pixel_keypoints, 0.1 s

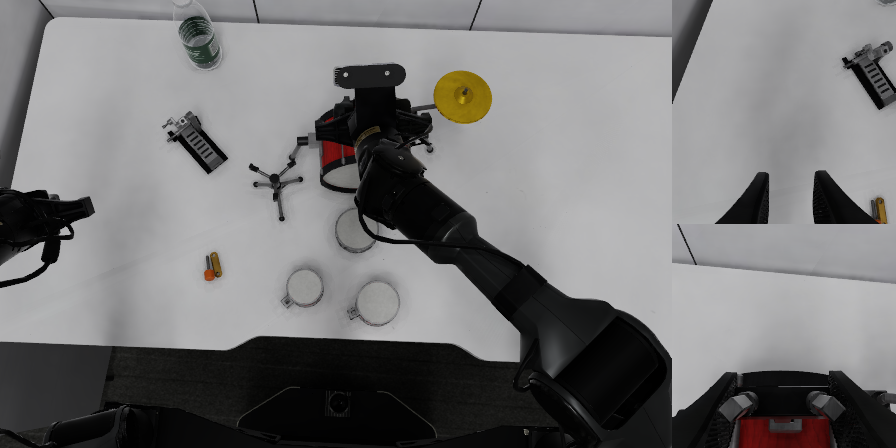R 42 -164 730, -6 -56 82, 100 -8 2, 46. L -353 -19 636, -10 -26 96, 97 -23 4, 22. Camera 864, 0 -27 -96

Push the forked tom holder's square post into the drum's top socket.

R541380506524323505539321504 L153522501220472501182484498
